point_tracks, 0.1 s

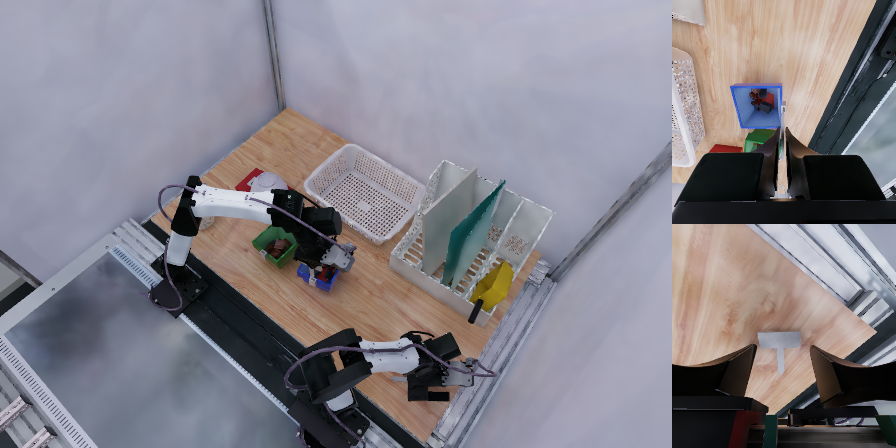R 224 420 1176, 35 56 75, -11 82 -56, 83. L -57 111 1190, 32 64 70, -44 75 -49, 4. Camera 1235, 0 -55 -84
0: (409.6, 366.4, 1.085)
1: (419.6, 361.1, 1.204)
2: (419.6, 400.5, 1.147)
10: (298.1, 237.6, 1.106)
11: (312.9, 268.5, 1.184)
12: (316.9, 261.6, 1.195)

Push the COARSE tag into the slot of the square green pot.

0: (409.8, 367.2, 1.092)
1: (420.1, 361.0, 1.212)
2: (420.7, 400.1, 1.155)
10: (297.9, 237.3, 1.105)
11: (313.2, 267.9, 1.183)
12: (316.7, 262.0, 1.193)
